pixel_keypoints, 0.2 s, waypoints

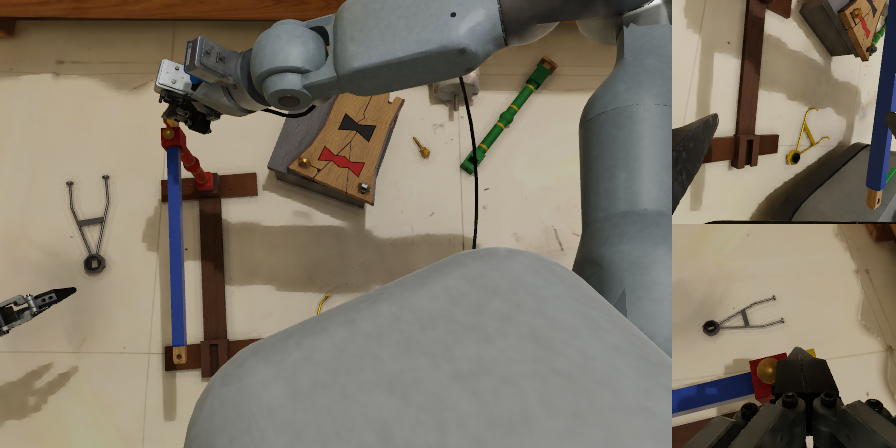R -263 -166 909, -70 8 71, 11 -97 21, 0. L -413 110 891, 60 -26 76, 69 -31 -66, 101. Camera 1203, 0 -22 -98

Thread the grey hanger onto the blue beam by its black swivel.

R374312491329348491331329492 L148656500245593498213622501
